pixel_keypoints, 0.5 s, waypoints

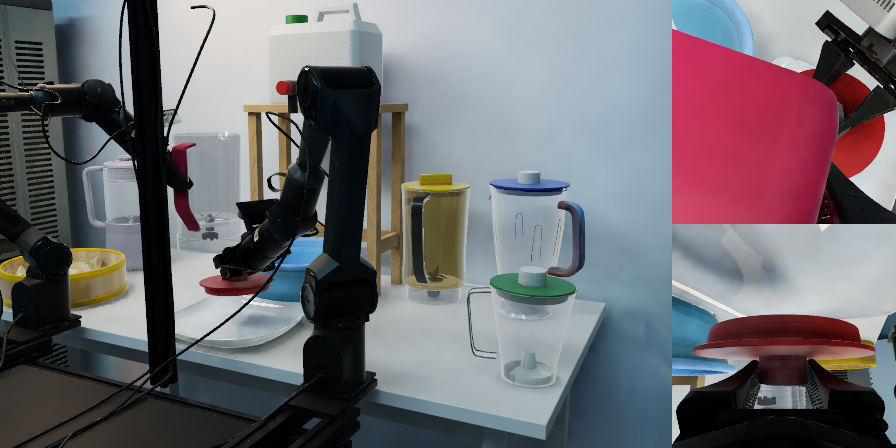R -181 84 1245, -51 42 75, -79 10 -60, 40. L -280 -74 1262, 72 68 12, -3 21 -98, 18. Camera 421, -1 -98 -18

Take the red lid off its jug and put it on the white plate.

R428570510404600500394603520 L300373500348442507351439493
